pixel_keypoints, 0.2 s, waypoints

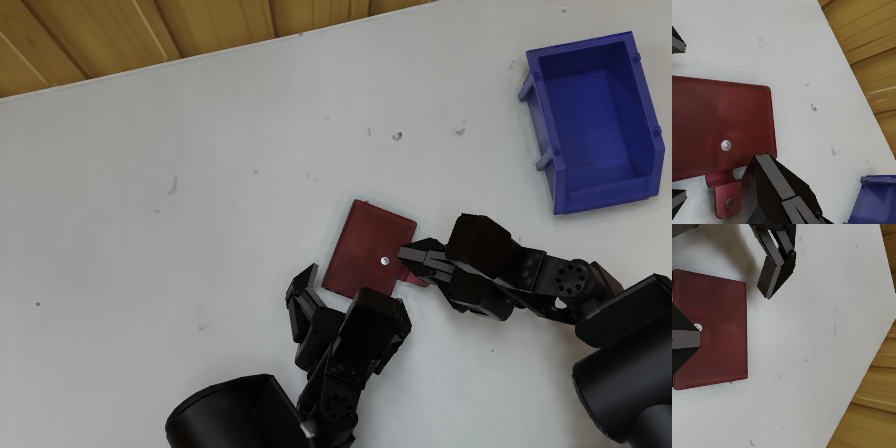R 86 37 912, -70 -14 70, 37 -91 18, 0. L 21 69 942, 17 -61 77, 92 38 10, 95. Camera 954, 0 -19 -98

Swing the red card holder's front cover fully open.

R662549461584552487591527487 L524717488568615500479555467
